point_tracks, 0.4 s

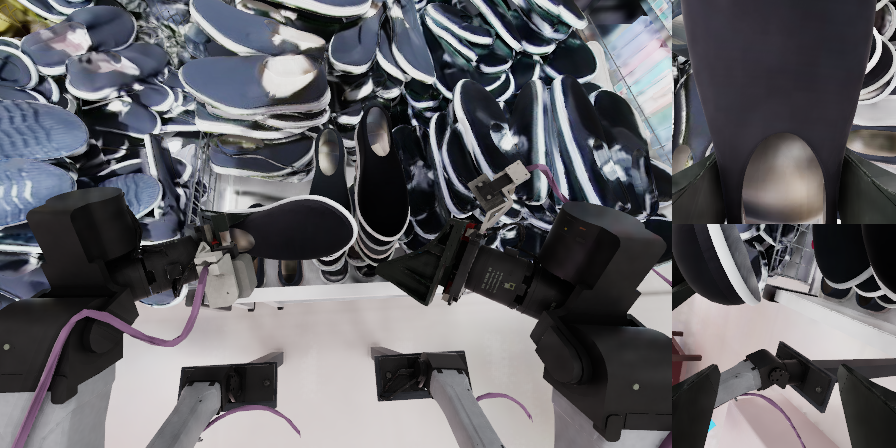R 84 55 387, -79 -33 51, 54 0 84, 73. L -129 15 433, 78 -26 58, 15 96 23, 56. Camera 764, 3 -35 -94
0: (489.6, 304.9, 0.326)
1: (383.2, 267.7, 0.348)
2: (407.6, 259.9, 0.426)
10: (165.4, 259.1, 0.364)
11: (257.8, 256.4, 0.442)
12: (247.3, 209.9, 0.424)

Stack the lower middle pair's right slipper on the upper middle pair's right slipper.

0: (492.5, 284.5, 0.322)
1: (379.7, 276.5, 0.343)
2: (403.5, 249.7, 0.419)
10: (200.9, 259.8, 0.405)
11: (282.2, 262.0, 0.469)
12: (279.1, 226.2, 0.453)
